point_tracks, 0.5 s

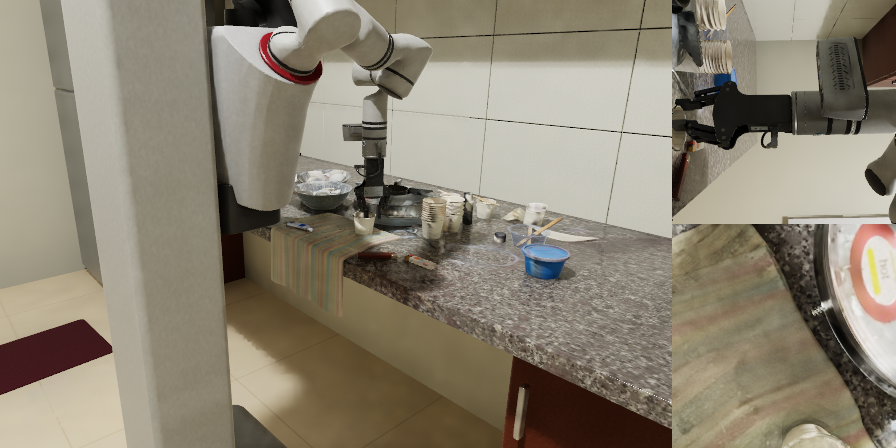R 89 -27 1226, 0 95 31, 98 -5 17, 24. L -102 -208 1252, 65 26 -72, 0 -94 -33, 61. Camera 404, 0 -95 -31
0: (374.0, 164.3, 1.189)
1: (363.8, 213.5, 1.222)
2: (381.4, 212.7, 1.230)
10: (268.1, 134.0, 1.337)
11: (294.5, 123.7, 1.238)
12: (295.2, 156.3, 1.265)

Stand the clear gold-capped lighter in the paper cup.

0: (392.6, 153.5, 1.133)
1: (378.9, 205.6, 1.157)
2: (394.3, 204.0, 1.182)
10: (297.0, 138.9, 1.263)
11: (322.7, 150.2, 1.166)
12: (329.4, 170.4, 1.219)
